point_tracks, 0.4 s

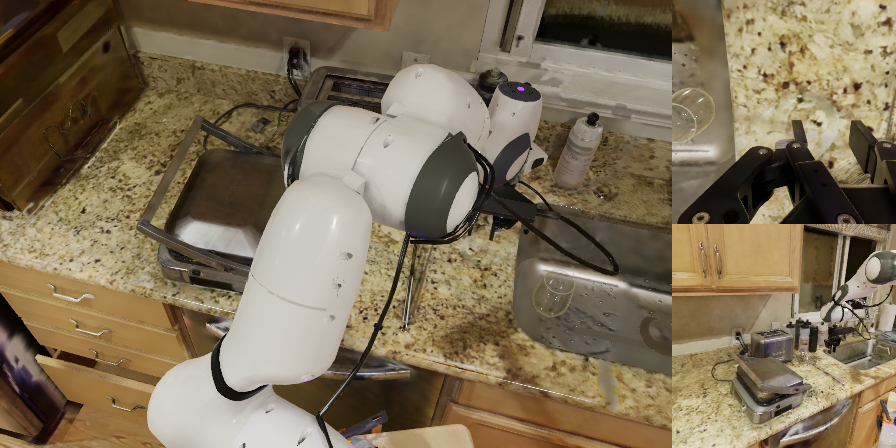R 296 14 1227, -1 67 74, -96 -21 18, 38. Camera 1046, 0 -64 -77
0: (493.0, 188.9, 1.138)
1: (495.6, 233.9, 1.222)
2: (467.0, 228.0, 1.232)

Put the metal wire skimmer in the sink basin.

0: (461.6, 184.2, 1.150)
1: (466.1, 231.4, 1.229)
2: (437.9, 226.4, 1.238)
